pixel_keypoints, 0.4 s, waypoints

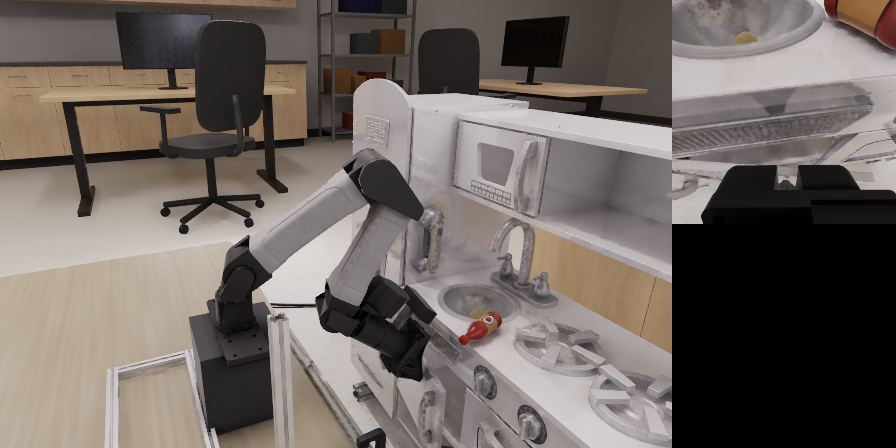R 161 304 914, 77 48 42, 27 35 -90, 0. Camera 734, 0 -94 -35

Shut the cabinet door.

R546702494587720503592728503
